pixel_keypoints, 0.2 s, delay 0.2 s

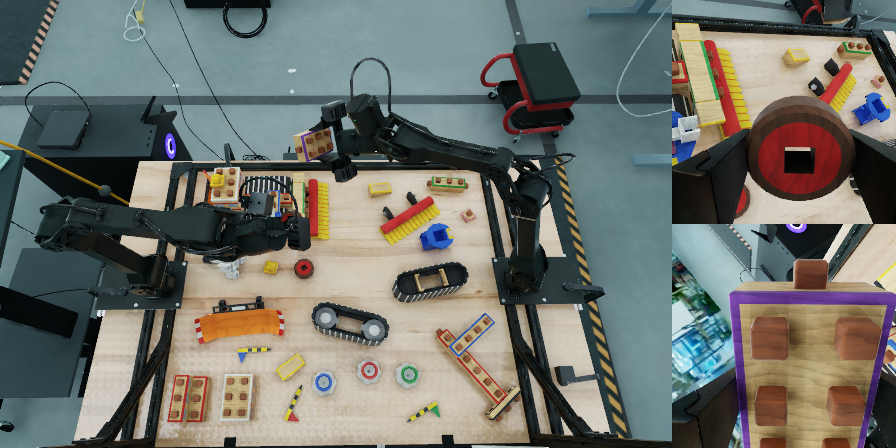R -48 -192 954, -78 -10 61, 19 90 39, 63. L -94 -3 855, 51 -24 83, 86 10 -50, 51. Camera 1016, 0 -43 -90

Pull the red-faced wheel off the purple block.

R524365512481356519485380503 L465536565491538590478537558
